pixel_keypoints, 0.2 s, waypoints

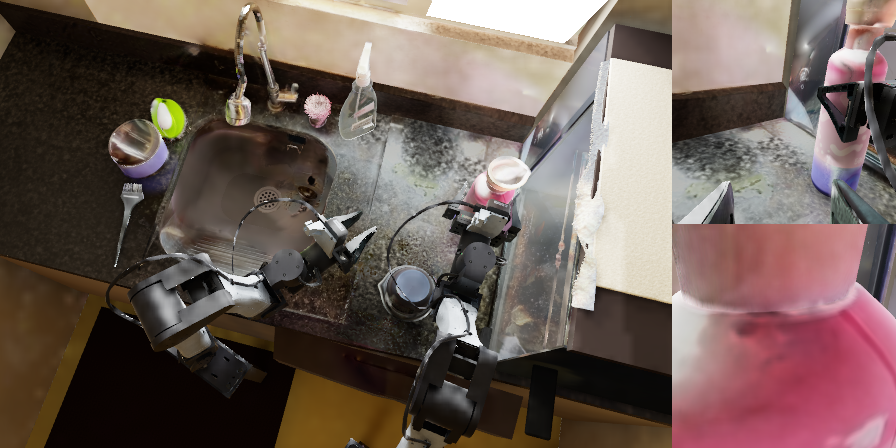R 308 -56 1037, 35 -88 33, 94 33 -12, 98. L 53 0 999, 79 -59 16, 60 70 -39, 42. Camera 1118, 0 -33 -94

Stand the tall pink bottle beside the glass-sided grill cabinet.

R635538500632449497670468502 L479555500538517499516481501
